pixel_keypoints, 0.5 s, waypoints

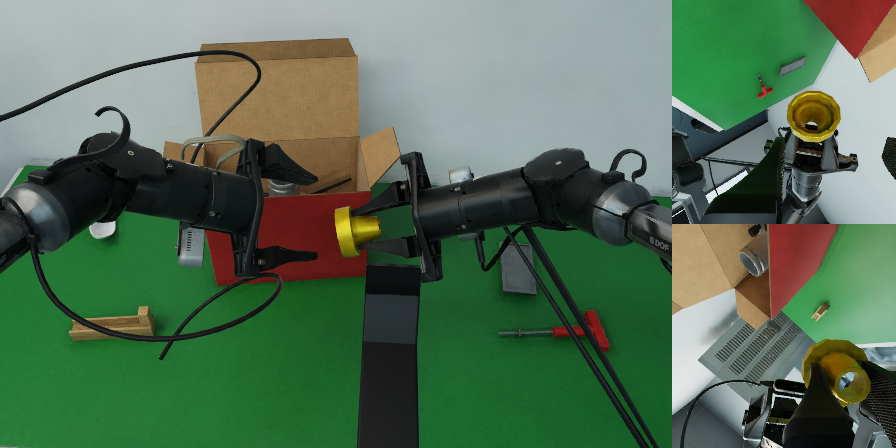R 39 5 728, -84 18 51, 18 98 -5, 34. L -36 -7 693, 78 15 61, 0 -97 23, 81. Camera 752, 0 -71 -70

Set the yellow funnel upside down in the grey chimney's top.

R631468482530483477533508480 L368474491465428496473561480
